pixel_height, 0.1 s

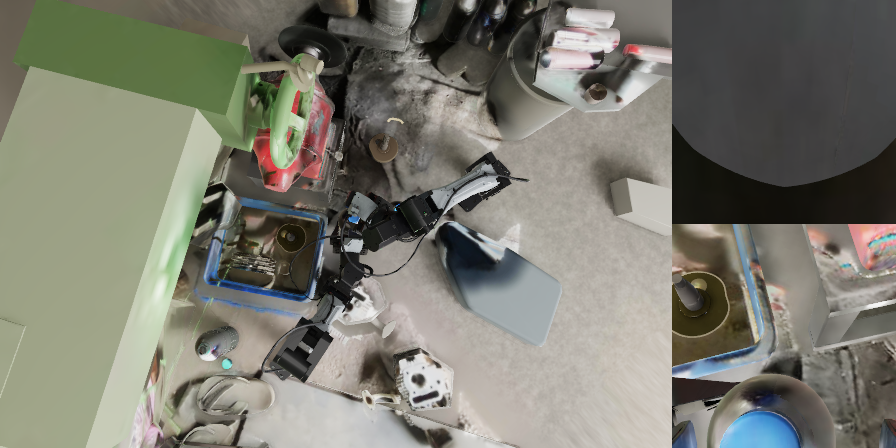R 52 1212 198, -60 75 29, 41 -2 91, 63. L 44 1360 191, 6 19 98, 100 1 -6, 74. Camera 1502, 0 99 14, 100 0 0

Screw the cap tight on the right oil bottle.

R362215328508497519500 L351223142500500500460
